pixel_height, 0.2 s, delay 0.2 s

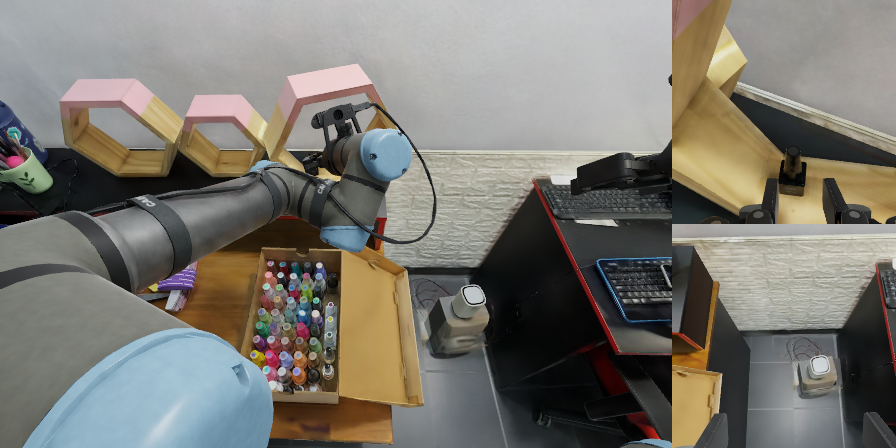R 367 329 300, 0 87 49, 100 1 -2, 88. L -39 511 573, -36 61 70, 89 0 46, 32. Camera 791, -1 80 59, 100 1 0

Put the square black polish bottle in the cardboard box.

L319155279500493500501
